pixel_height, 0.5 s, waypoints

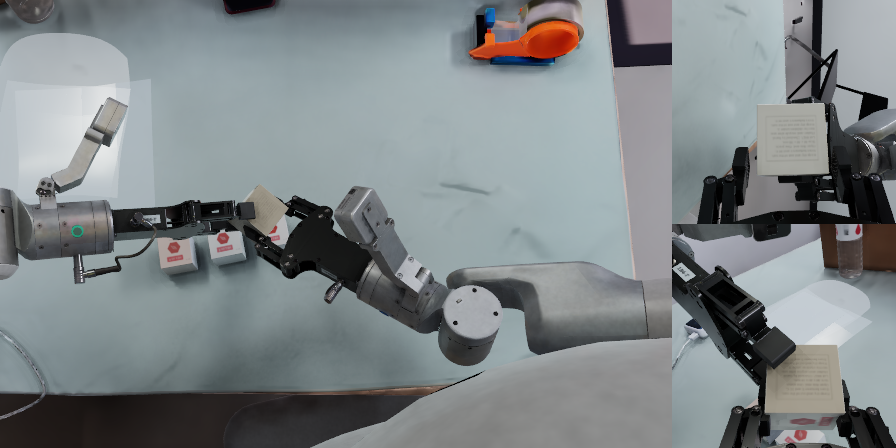R -77 784 225, -84 18 51, 54 20 82, 38. L -116 776 226, 91 37 18, 38 -92 -3, 54. Camera 985, 0 96 27, 100 0 0

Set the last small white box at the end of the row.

R279219184475524505462 L217217216500499500501
